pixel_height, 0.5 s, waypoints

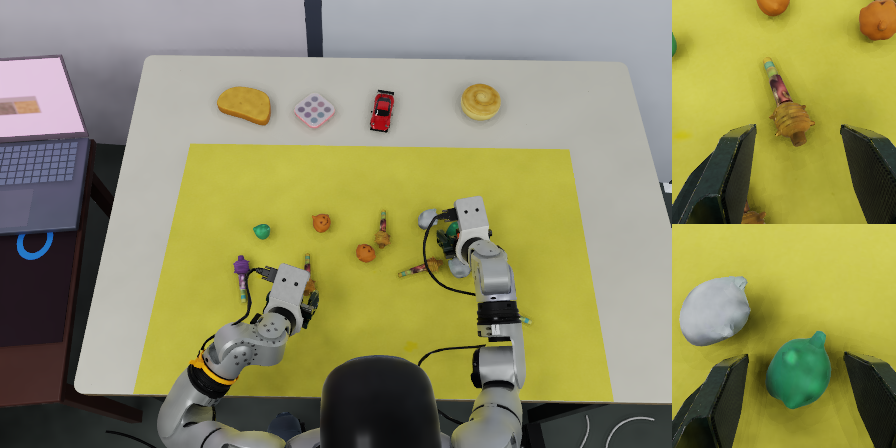R 231 956 439, -14 71 69, 98 0 19, 55. L -59 909 303, 25 66 71, 94 0 -33, 45. Camera 972, 0 90 43, 100 0 0

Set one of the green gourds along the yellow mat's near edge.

R454231015500500500445 L301288063499500500501
